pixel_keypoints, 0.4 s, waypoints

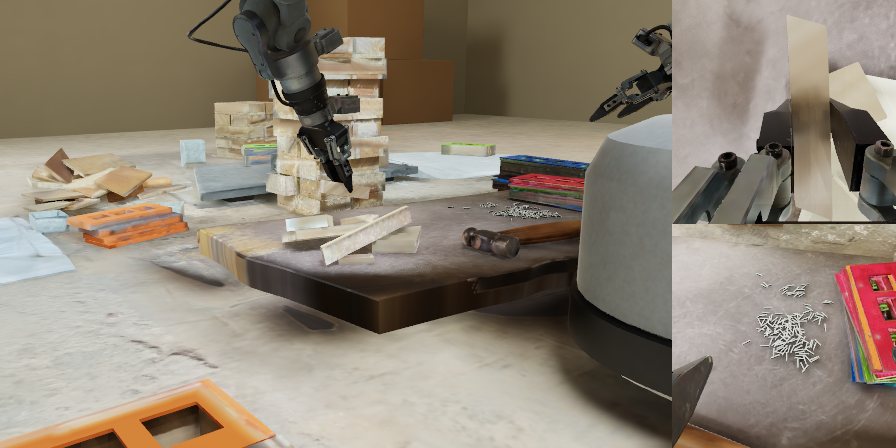R 448 -176 1084, -53 46 71, 73 -18 66, 101. L 14 -64 1076, 34 79 51, 68 17 -72, 20. Camera 260, -1 -97 -23

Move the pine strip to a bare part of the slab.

L489372555519452571504450561
